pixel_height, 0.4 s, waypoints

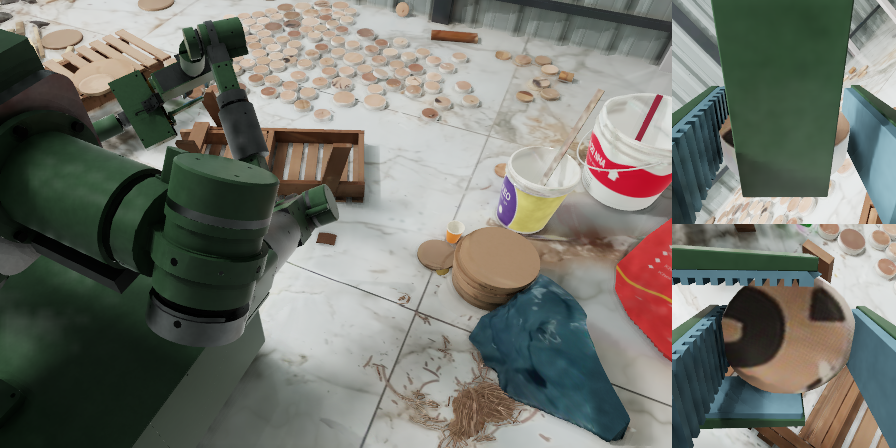R -318 618 955, -27 71 65, 84 -15 52, 49. L -324 622 954, 84 -15 52, 46 69 -56, 49. Camera 910, 0 75 66, 100 0 0

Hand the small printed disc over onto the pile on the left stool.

R193086302500500500521 L191089288500500500457
